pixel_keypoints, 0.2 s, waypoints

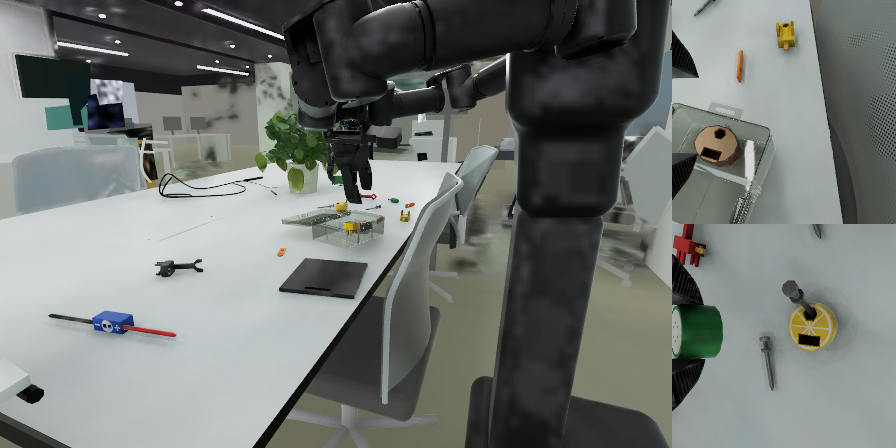R 7 -157 1261, -17 78 61, -97 -4 -22, 41. L 66 -75 960, 23 74 63, -42 66 -62, 56. Camera 297, -1 -96 -28

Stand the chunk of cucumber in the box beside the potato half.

R511372495510426481496423484 L513401498520471510529437509
